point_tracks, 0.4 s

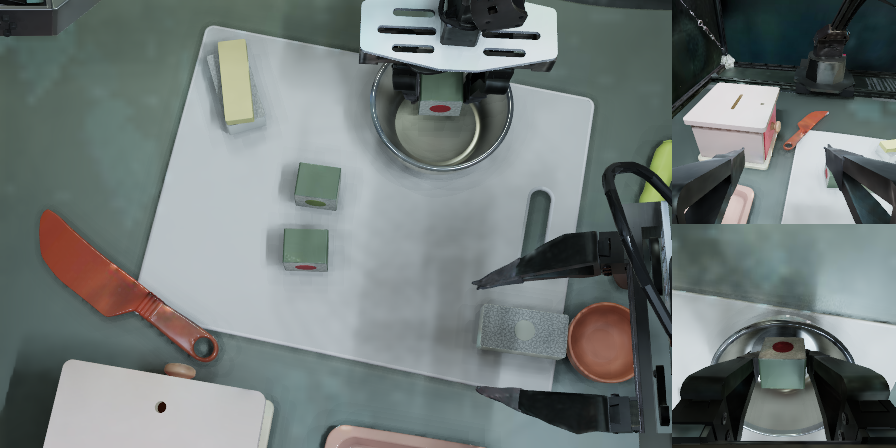R 91 -115 790, -2 24 97, 100 6 0, 36. L 99 72 571, -96 5 27, 2 -97 23, 59. Camera 778, -1 -25 -97
0: (461.5, 30.0, 0.674)
1: (408.5, 90.2, 0.790)
2: (473.2, 94.0, 0.790)
10: (697.7, 335.7, 0.540)
11: (492.3, 276.2, 0.581)
12: (495.1, 402.1, 0.562)

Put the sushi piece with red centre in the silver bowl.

0: (455.6, 41.0, 0.692)
1: (392.1, 98.3, 0.807)
2: (471.9, 104.0, 0.809)
10: (697.7, 335.6, 0.539)
11: (492.3, 276.2, 0.580)
12: (495.0, 402.1, 0.562)
